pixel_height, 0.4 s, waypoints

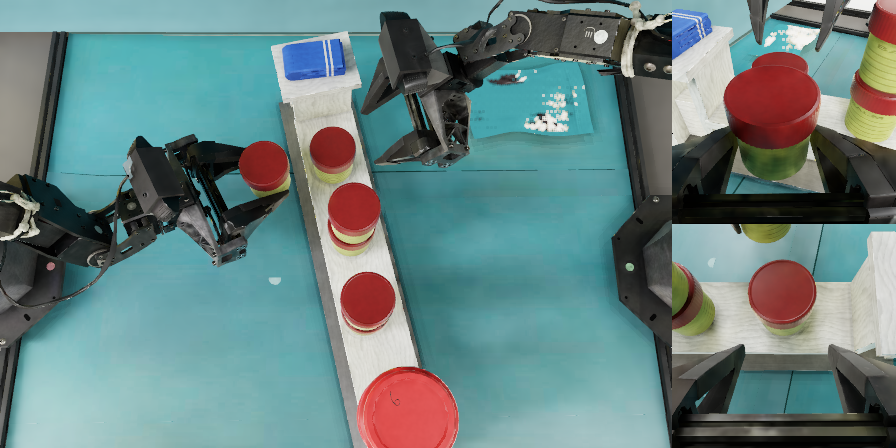R 48 646 311, -66 74 -15, -23 -1 97, 64. L -87 659 259, 87 20 45, 46 0 -89, 50. Camera 797, -1 96 29, 100 1 0

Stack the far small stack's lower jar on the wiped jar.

R334148141499500498501 L267177138500500500484
